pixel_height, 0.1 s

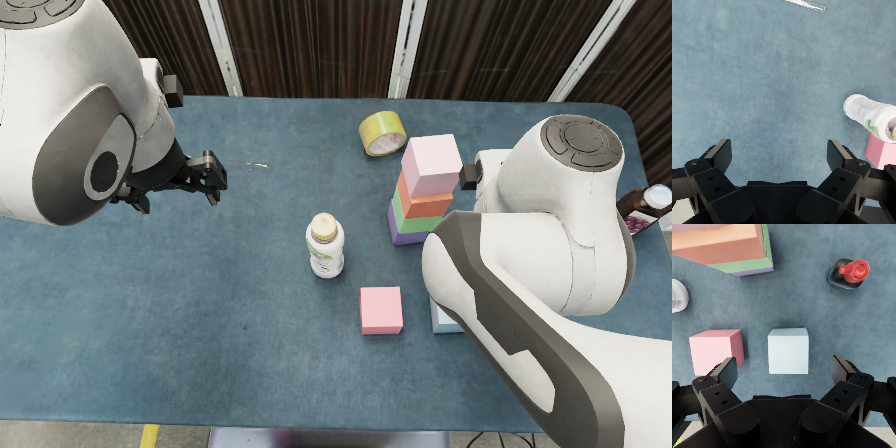R 208 666 218, -1 100 0, 100 1 3, 85. L -213 563 267, 0 100 -1, 99 0 14, 85. Camera 869, 0 92 38, 100 0 0

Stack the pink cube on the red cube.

R474216285499493499500 L180202306
